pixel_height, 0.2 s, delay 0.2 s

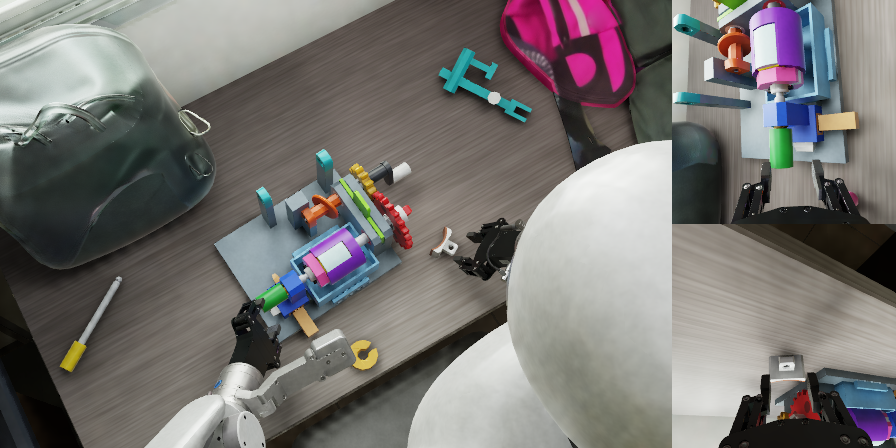R 196 1163 354, -44 86 26, -50 0 -86, 35. L -98 1131 242, 12 69 71, 44 60 -66, 39. Camera 1220, 0 95 32, 100 0 0

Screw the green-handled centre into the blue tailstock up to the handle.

R471250057500500500501 L259311099472500480501
